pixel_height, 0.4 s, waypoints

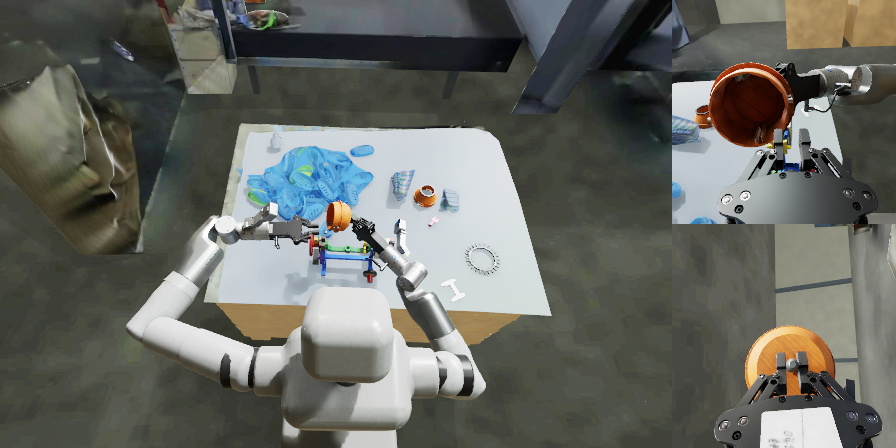R 60 943 582, -70 -25 67, -31 95 3, 10. L -59 923 535, 100 5 6, 6 5 -100, 15. Camera 1243, 1 86 51, 100 -1 0

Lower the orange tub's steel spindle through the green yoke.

R353219301500500500490 L314228319486496499506
